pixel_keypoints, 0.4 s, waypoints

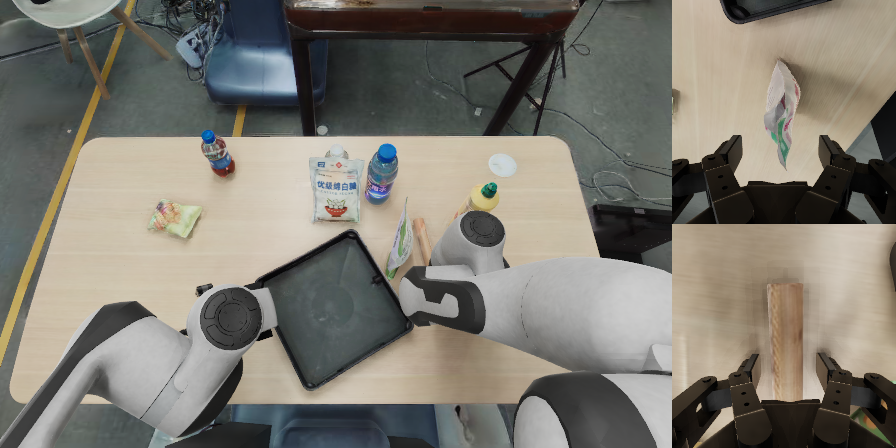R 236 133 896, 1 39 92, -99 16 -6, 51. L -240 192 707, -38 27 88, 28 95 -17, 68. Camera 895, -1 -39 -92

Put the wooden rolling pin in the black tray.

R612561497603582495594584498 L380648500379684501369619499
